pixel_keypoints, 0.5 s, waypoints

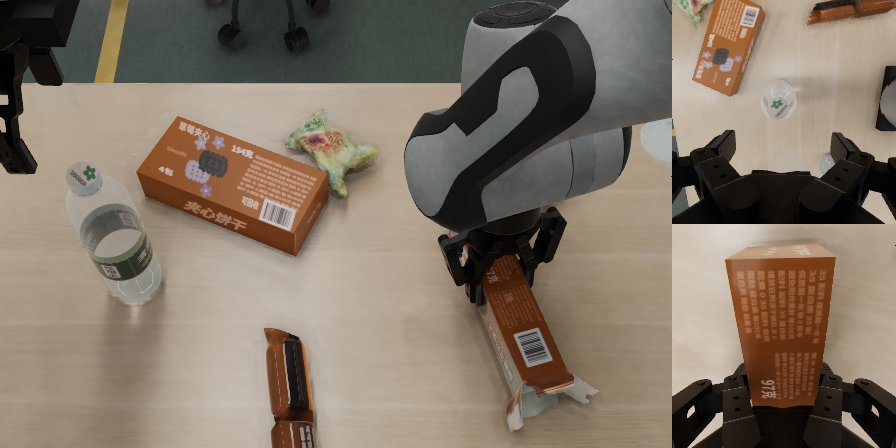R 183 69 862, 10 75 65, 96 -24 12, 46. L -245 -85 628, 2 52 85, -4 85 -52, 85. Camera 817, 0 -50 -87

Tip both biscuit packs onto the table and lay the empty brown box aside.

R666467504648595505675584501
